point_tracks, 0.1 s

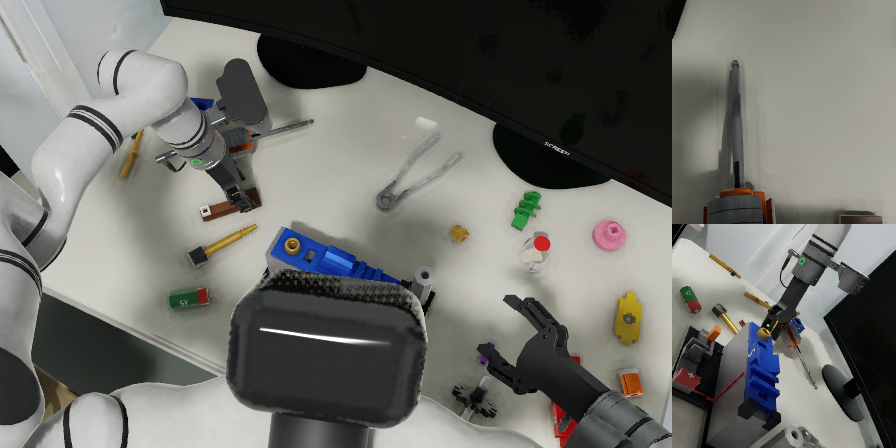R 192 120 816, -54 -50 68, 36 -87 -34, 62. L -140 -50 1063, 23 33 92, 37 84 -39, 44. Camera 981, 0 -42 -91
0: (584.9, 398.4, 0.734)
1: (487.9, 357.6, 0.830)
2: (519.7, 299.3, 0.802)
10: (210.9, 156.9, 0.953)
11: (249.1, 208.3, 1.050)
12: (235.5, 172.7, 1.075)

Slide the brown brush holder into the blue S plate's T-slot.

0: (584.7, 398.4, 0.734)
1: (487.8, 357.7, 0.830)
2: (519.5, 299.3, 0.802)
10: (215.0, 160.2, 0.961)
11: (252.5, 210.8, 1.058)
12: (239.1, 175.5, 1.084)
